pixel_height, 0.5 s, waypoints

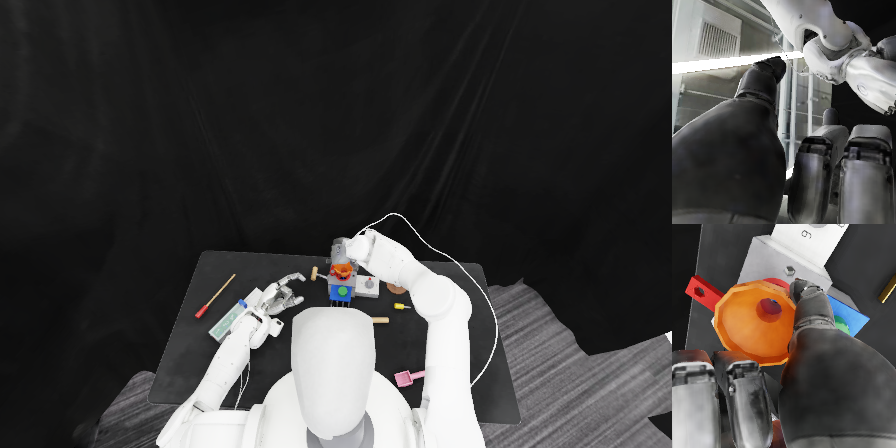R 38 1057 691, 17 94 30, 89 -2 -46, 74, tips -44 -53 204, -45 -142 203, -19 -75 100, -1 -79 94, 18 -86 82. L -107 969 531, 95 -30 -3, 4 2 100, 58, tips -50 62 200, -50 130 200, -27 76 99, -7 78 93, 13 87 85. Camera 1209, 0 77 64, 100 0 0

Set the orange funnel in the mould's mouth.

R346266134500500500487t500501500i500500500 L302290240501500501502t500501500i500499500
